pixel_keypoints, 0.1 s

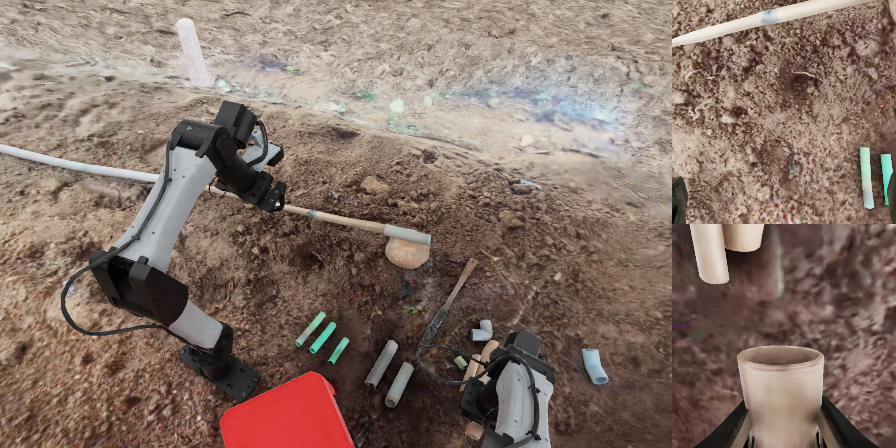R 285 391 765, -2 68 74, 86 38 -33, 32. L -162 -60 834, 23 30 93, 86 39 -34, 98. Camera 1254, 0 -66 -75

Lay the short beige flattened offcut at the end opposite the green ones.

R655769513628791509650809510 L401424500449475498404444501
